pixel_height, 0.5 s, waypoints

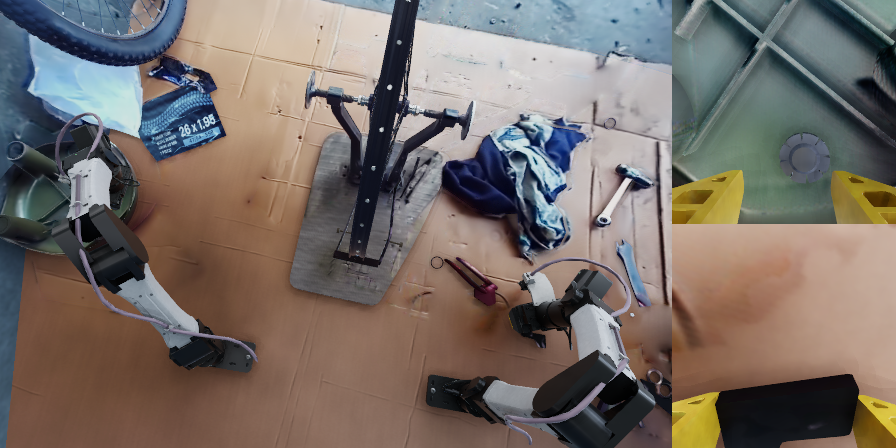R 483 1009 23, -1 100 -1, 98 1 21, 62. L -583 984 338, -40 92 -1, 13 7 99, 44. Camera 1021, 0 97 25, 100 0 0

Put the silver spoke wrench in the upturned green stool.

R509310083509475495459 L105183153508526504503
